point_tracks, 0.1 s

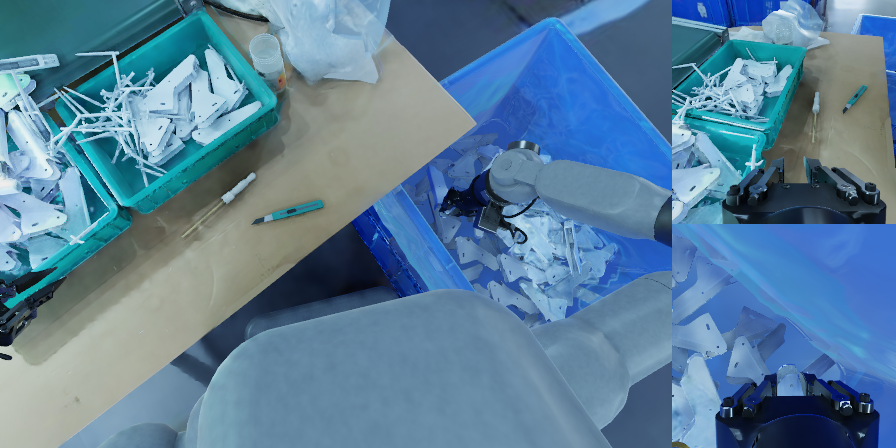R 265 -29 1099, -21 19 96, -93 -33 -14, 24. L -417 77 677, 44 -46 77, 82 55 -13, 21. Camera 857, 0 -24 -97
0: (470.3, 200.0, 0.983)
1: (454.0, 214.9, 1.102)
2: (437.6, 208.8, 1.095)
10: (-29.4, 327.3, 0.584)
11: (66.0, 283.8, 0.674)
12: (45.5, 268.1, 0.680)

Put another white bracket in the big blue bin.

0: (463.1, 209.4, 1.034)
1: (444.7, 222.7, 1.150)
2: (435.5, 220.6, 1.146)
10: (-29.3, 327.2, 0.584)
11: (66.3, 283.9, 0.675)
12: (45.3, 267.9, 0.680)
